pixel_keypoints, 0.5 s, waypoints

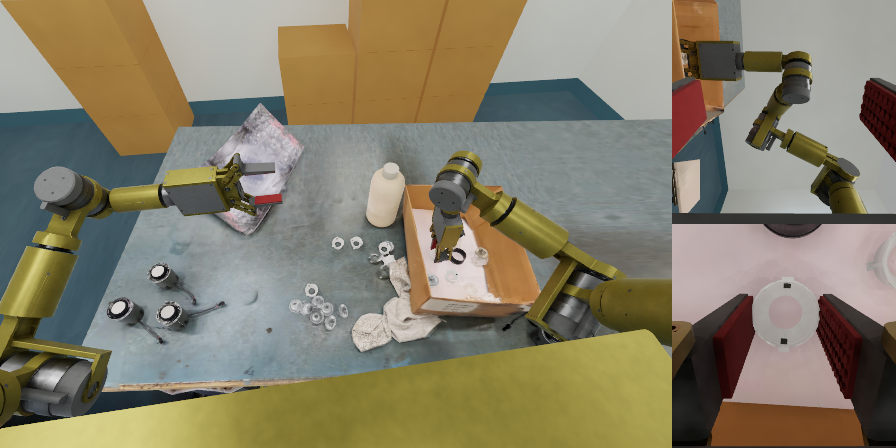R 293 84 846, 13 56 82, 3 82 -57, 35. L -116 -80 585, 99 -11 8, 0 -58 -82, 81. Base. Head -8 55. Camera 794, 1 -57 -82

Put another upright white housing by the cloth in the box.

R608507491598526498604557487 L382450500438411496446466504 B500500500 E500499
